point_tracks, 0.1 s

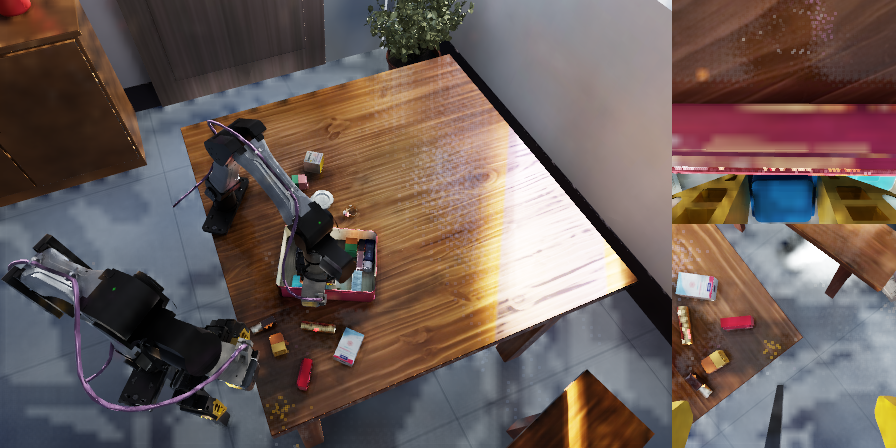R -173 251 760, 45 57 69, -25 82 -51, 93. L -42 144 1150, 3 57 82, -100 -4 6, 31. Camera 1084, -1 -54 -84
0: (182.7, 347.4, 0.678)
1: (244.0, 342.9, 0.789)
2: (218.7, 410.3, 0.731)
10: (316.5, 256.8, 1.051)
11: (309.3, 280.7, 1.151)
12: (329.5, 281.6, 1.148)

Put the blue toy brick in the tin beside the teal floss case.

0: (182.6, 347.3, 0.678)
1: (243.9, 342.8, 0.789)
2: (218.6, 410.2, 0.731)
10: (317.8, 258.0, 1.061)
11: (310.6, 283.9, 1.157)
12: (328.7, 285.2, 1.155)
